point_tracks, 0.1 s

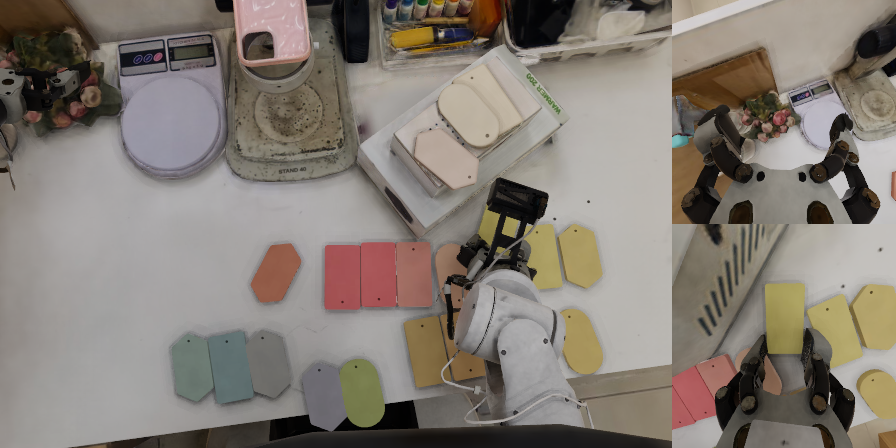R 227 33 898, 17 -35 92, 95 31 -6, 49. L -362 -205 750, 17 -68 71, 97 23 -1, 120. Camera 903, 0 -18 -98
0: (499.7, 283.0, 0.787)
1: (470.3, 239.3, 0.900)
2: (516.8, 254.3, 0.896)
10: (-22.0, 108.6, 0.665)
11: (91.8, 66.4, 0.749)
12: (-21.4, 40.4, 0.751)

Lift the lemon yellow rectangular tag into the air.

0: (498.2, 283.7, 0.789)
1: (483.3, 244.7, 0.900)
2: (501.5, 250.8, 0.899)
